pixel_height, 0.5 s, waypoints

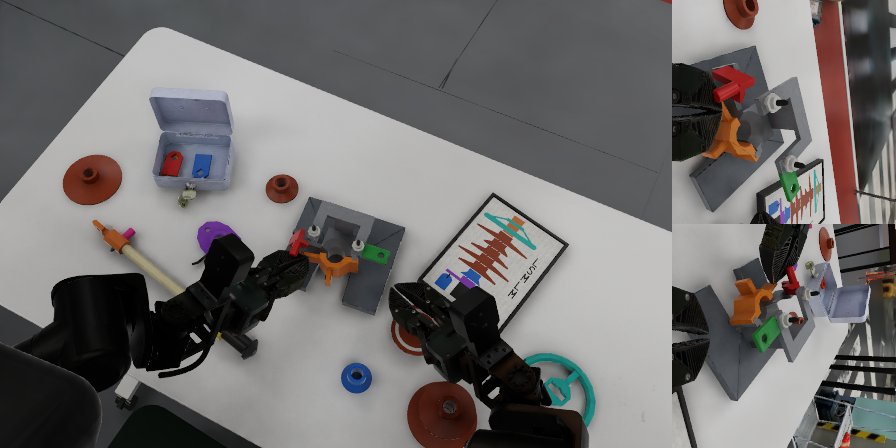R 92 891 344, -51 47 72, 81 0 58, 5. L -51 892 391, 61 51 61, 70 0 -71, 0. Camera 954, 0 89 46, 100 0 0

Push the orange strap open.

R398293063500500500499 L287251090501500500500
